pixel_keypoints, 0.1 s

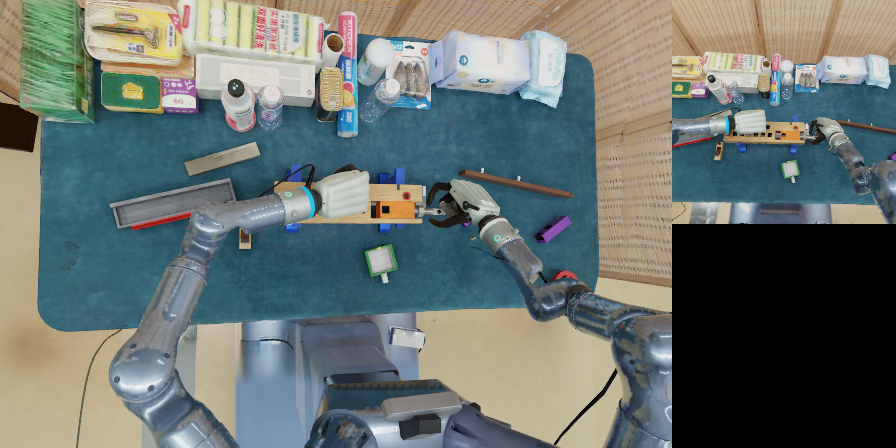R 208 -27 865, -81 21 54, -6 -96 29, 31, tips -18 96 117, -36 121 141, -40 78 98, -55 78 85, -68 79 71. L 8 -68 812, -11 -18 98, 99 0 11, 0, tips -9 101 104, 11 106 141, 17 79 86, 33 80 75, 51 81 70. Camera 948, 20 -4 -98

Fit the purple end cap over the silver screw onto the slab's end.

R667455468610495470607457472t500500499 L511461506508452505498452505t500500501i500499500l500500500
